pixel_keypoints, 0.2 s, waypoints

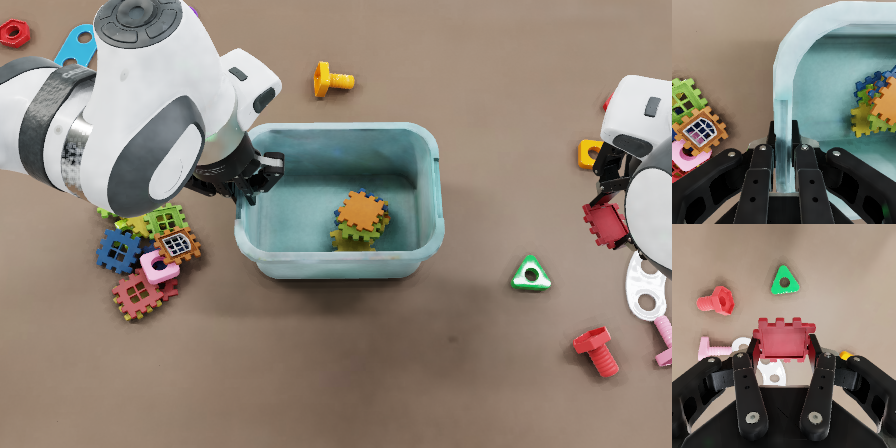R 310 -3 738, -6 36 93, -33 -88 33, 50. L -115 -36 830, 11 37 92, 99 -5 -10, 14. Camera 856, 1 -38 -93

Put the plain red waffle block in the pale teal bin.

R833424491786529494762464488 L384391499417458500401458498
